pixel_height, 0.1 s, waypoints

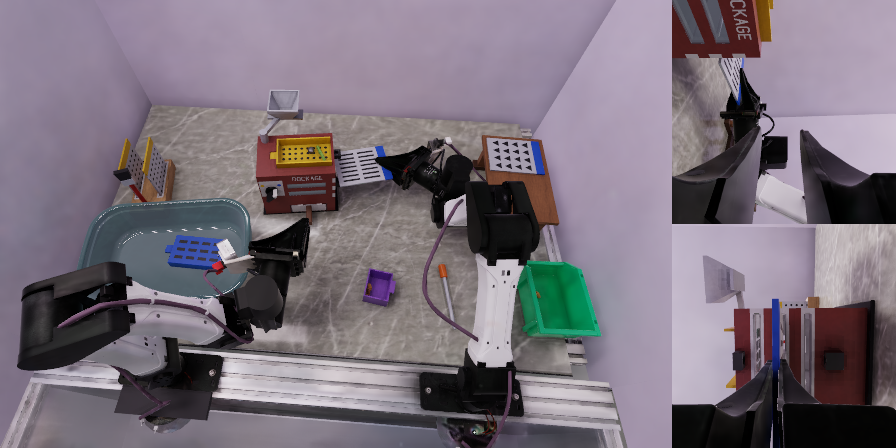R 118 744 605, -75 0 66, 0 100 0, 4. L -65 658 367, 9 0 100, 0 -100 0, 26. Camera 849, 1 87 50, 100 -1 0

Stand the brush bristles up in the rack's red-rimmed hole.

R379159105500502499496 L301228191500500501500
